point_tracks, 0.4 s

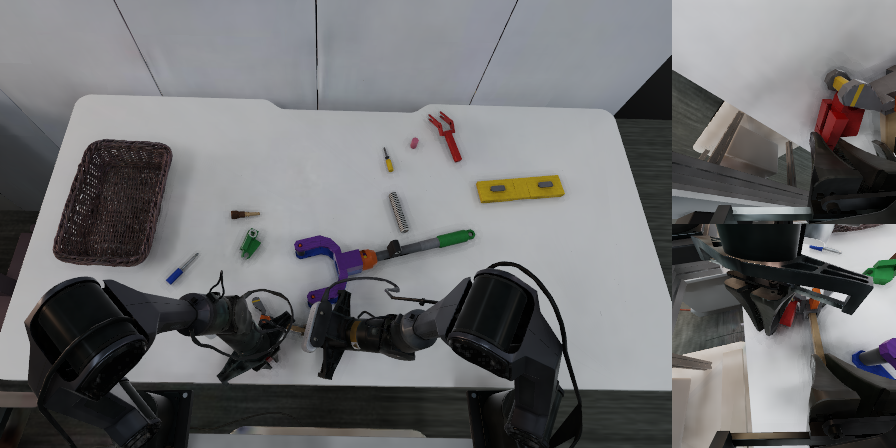R -53 215 865, -71 14 69, 23 -88 41, 9. L -130 263 843, 19 56 80, 71 -64 28, 10. Camera 903, 3 -41 -91
0: (353.7, 333.9, 0.782)
1: (307.6, 338.9, 0.859)
2: (311.3, 324.4, 0.871)
10: (247.3, 337.6, 0.747)
11: (275.0, 353.8, 0.848)
12: (263.5, 364.9, 0.839)

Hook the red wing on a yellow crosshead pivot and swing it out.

0: (353.7, 333.9, 0.782)
1: (308.2, 336.6, 0.861)
2: (310.8, 326.7, 0.869)
10: (248.1, 342.3, 0.746)
11: (273.2, 359.9, 0.845)
12: (265.5, 367.6, 0.839)
